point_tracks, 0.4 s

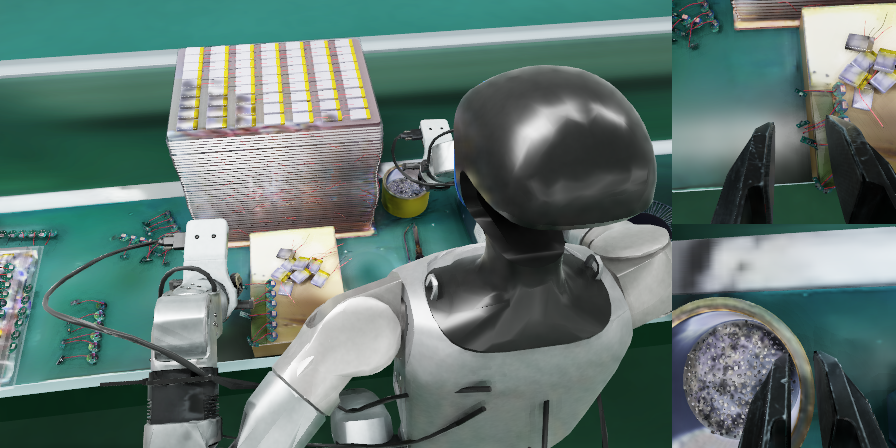R 167 -80 930, -6 10 99, 100 -5 6, 11. L -152 81 677, -4 -6 100, 100 -5 4, 25. Camera 723, 0 -62 -79
0: (443.1, 167.1, 0.811)
1: (417.4, 181.5, 0.929)
2: (433.8, 180.7, 0.931)
10: (203.9, 302.5, 0.557)
11: (240.6, 282.6, 0.678)
12: (207.0, 284.3, 0.676)

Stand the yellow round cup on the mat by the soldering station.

0: (443.4, 168.1, 0.815)
1: (415.5, 182.1, 0.933)
2: (439.0, 180.6, 0.935)
10: (203.8, 302.6, 0.557)
11: (240.6, 282.5, 0.678)
12: (207.1, 284.2, 0.676)
